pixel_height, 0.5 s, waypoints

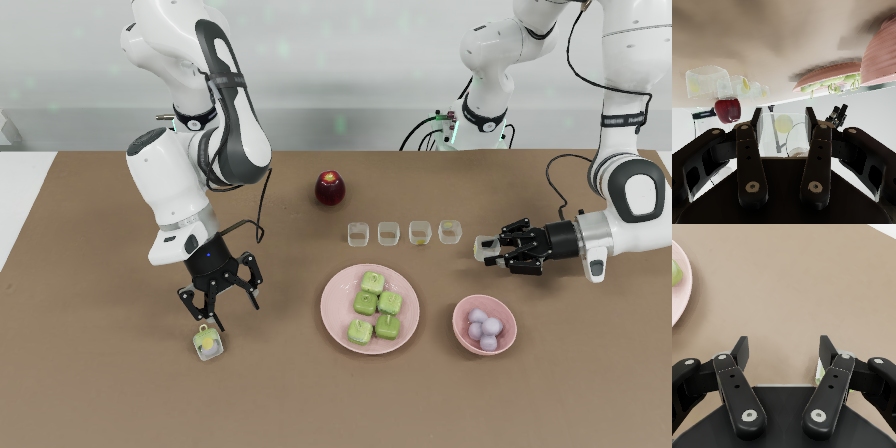R -157 780 364, 35 82 -46, -81 2 -59, 68. L 333 798 519, -91 40 4, -12 -19 -97, 44. Camera 880, 2 81 59, 100 -2 0

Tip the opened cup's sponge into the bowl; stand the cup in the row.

R218317094504515504501 L489229074520484501475
